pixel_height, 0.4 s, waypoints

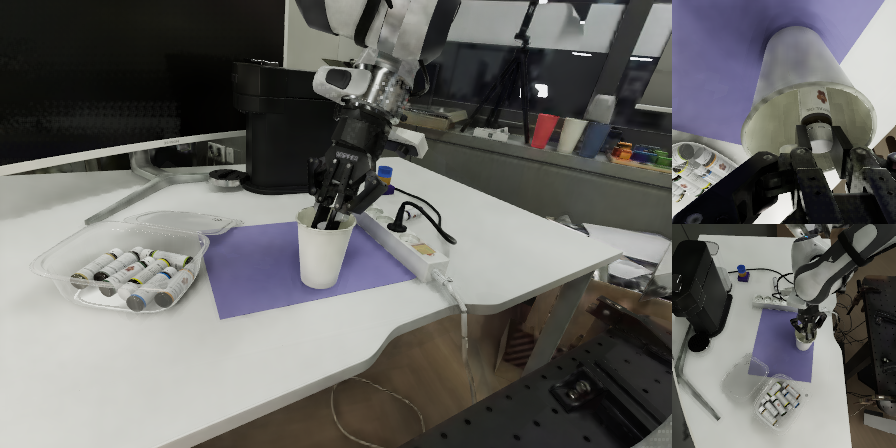R 9 214 446, -26 91 -32, 75 -1 -66, 21. Camera 321, 5 43 90, 99 -11 0

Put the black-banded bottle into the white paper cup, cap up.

R322230093501499500479
